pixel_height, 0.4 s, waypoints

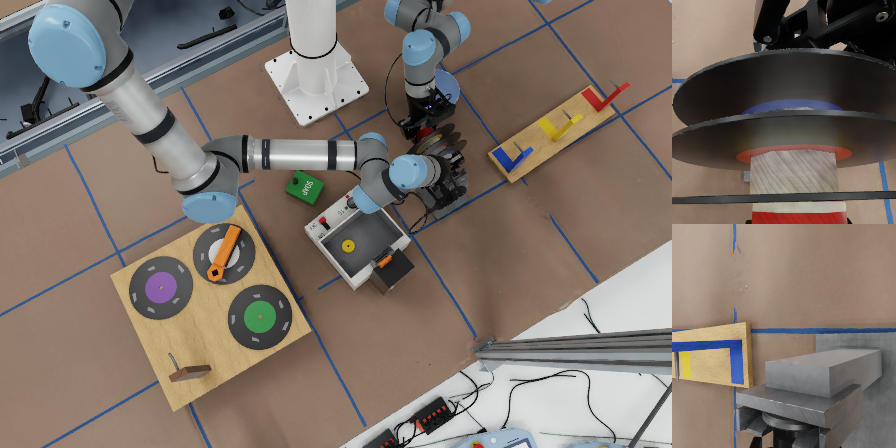R 312 1285 494, 47 83 31, -72 56 -41, 49. L 247 1285 598, 19 93 -31, -86 0 -52, 61. Camera 1445, 0 97 26, 100 0 0

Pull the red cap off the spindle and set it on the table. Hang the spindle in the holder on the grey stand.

R449171159501499501501 L424138151498500499461
